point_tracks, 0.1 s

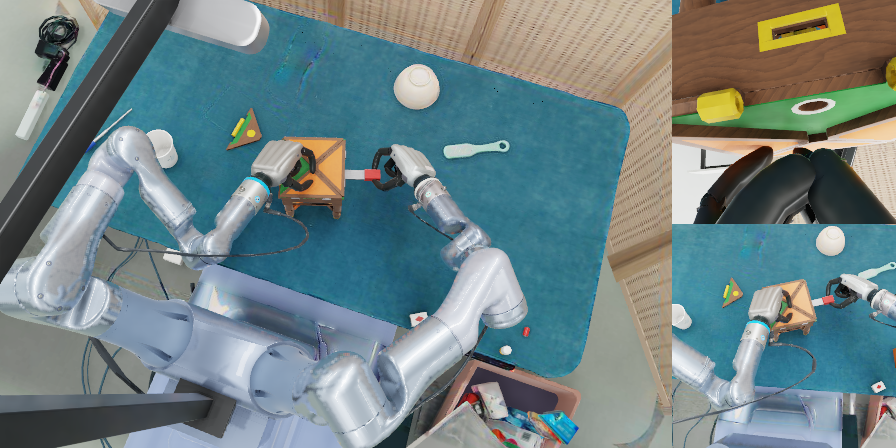R 85 -108 1187, -88 15 45, -1 -95 31, 21, tips -20 91 115, -41 108 144, -39 76 93, -50 75 74, -64 75 60. L -50 -100 1137, 76 29 58, 21 -96 19, 14, tips 9 96 116, 33 107 145, 30 72 85, 43 78 70, 57 75 56. Camera 1224, 0 -30 -95
0: (426.3, 164.2, 1.133)
1: (374.7, 183.7, 1.181)
2: (374.2, 166.8, 1.193)
3: (-0.020, 0.091, 0.115)
4: (-0.041, 0.108, 0.144)
5: (-0.039, 0.076, 0.093)
6: (-0.050, 0.075, 0.074)
7: (-0.064, 0.075, 0.060)
10: (265.0, 156.0, 1.067)
11: (314.3, 168.9, 1.141)
12: (310.6, 184.2, 1.134)
13: (0.009, 0.096, 0.116)
14: (0.033, 0.107, 0.145)
15: (0.030, 0.072, 0.085)
16: (0.043, 0.078, 0.070)
17: (0.057, 0.075, 0.056)

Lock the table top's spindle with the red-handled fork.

0: (421.1, 164.4, 1.133)
1: (369.3, 179.2, 1.183)
2: (369.2, 170.9, 1.189)
4: (-0.041, 0.108, 0.143)
10: (264.8, 156.5, 1.068)
11: (313.9, 169.5, 1.142)
12: (310.1, 185.1, 1.135)
16: (0.043, 0.079, 0.070)
